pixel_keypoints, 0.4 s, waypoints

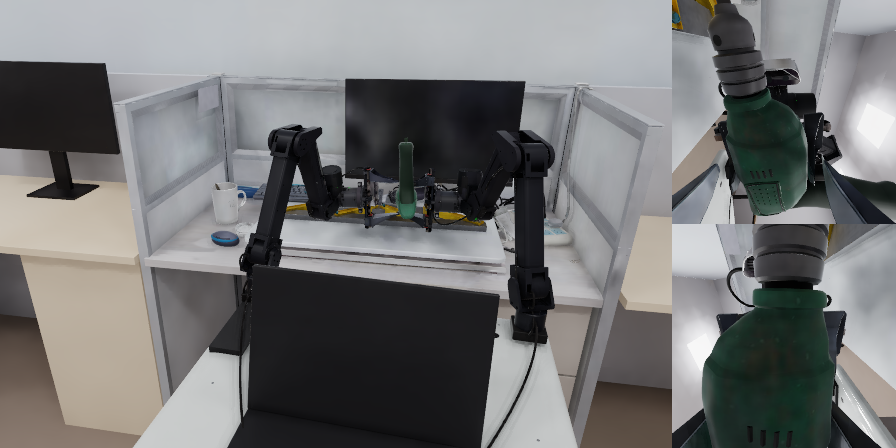R 179 -67 1350, -98 -6 19, -2 97 24, 70. L 161 -72 1373, 98 1 -21, -4 -97 -25, 87. Camera 593, 1 -92 -39

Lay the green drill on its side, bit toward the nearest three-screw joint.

R611467500566450504565476496 L529461496572430496572491497
